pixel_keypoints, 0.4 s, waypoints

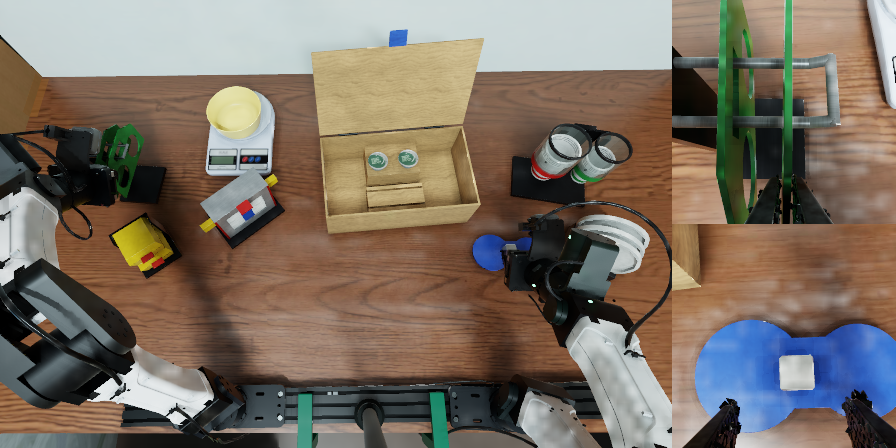R 348 59 749, 2 -29 96, 100 -1 -2, 44. L -428 -94 747, 7 -35 94, 100 8 -5, 3. Camera 799, -3 -35 -94

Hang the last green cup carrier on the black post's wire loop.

R712586500663546500700545500 L231452500286428500268426501
